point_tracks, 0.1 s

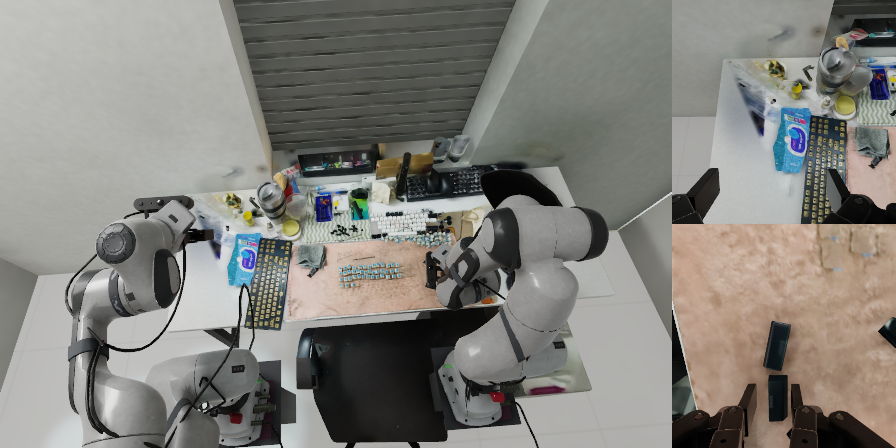R 395 229 1347, 2 47 88, 7 -88 47, 32. L -385 31 971, -2 -1 100, 100 -6 2, 88. Camera 1320, -2 -47 -88
0: (451.7, 274.7, 1.241)
1: (443.6, 292.9, 1.335)
2: (442.7, 279.4, 1.359)
10: (171.8, 237.7, 0.851)
11: (211.5, 234.3, 0.972)
12: (170.6, 236.8, 0.970)

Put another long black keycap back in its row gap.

0: (451.7, 274.0, 1.243)
1: (443.7, 292.2, 1.337)
2: (442.8, 278.7, 1.361)
